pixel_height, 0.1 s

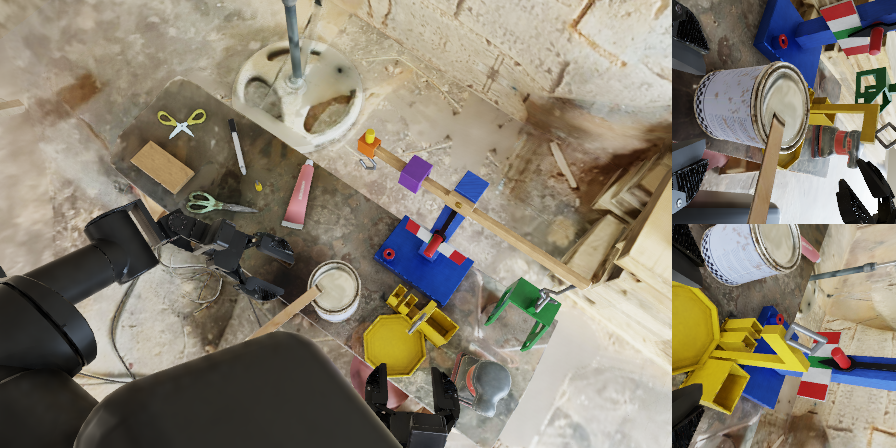R 134 852 55, 6 50 86, 100 0 -7, 82. L -102 888 226, 81 54 -23, -27 0 -96, 58. Camera 995, 0 93 36, 100 0 0

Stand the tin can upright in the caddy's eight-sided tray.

R389357129498493500501 L287276107500500500501
